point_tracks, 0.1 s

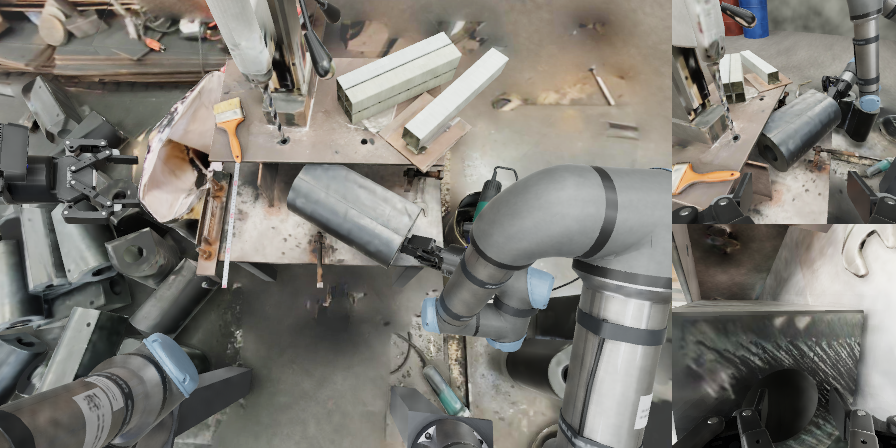R 162 51 848, -80 -26 54, 39 46 80, 56. L -344 -74 596, 87 -4 50, 22 93 -30, 82. Camera 893, -5 -31 -95
0: (449.1, 259.7, 0.783)
1: (397.8, 238.1, 0.817)
2: (405.0, 250.6, 0.878)
10: (50.4, 179.9, 0.537)
11: (139.9, 208.3, 0.581)
12: (137.4, 156.0, 0.612)

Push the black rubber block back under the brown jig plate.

0: (449.8, 260.3, 0.784)
1: (398.5, 238.6, 0.818)
2: (405.7, 251.2, 0.879)
10: (50.4, 179.8, 0.537)
11: (139.9, 208.3, 0.581)
12: (137.5, 156.1, 0.612)
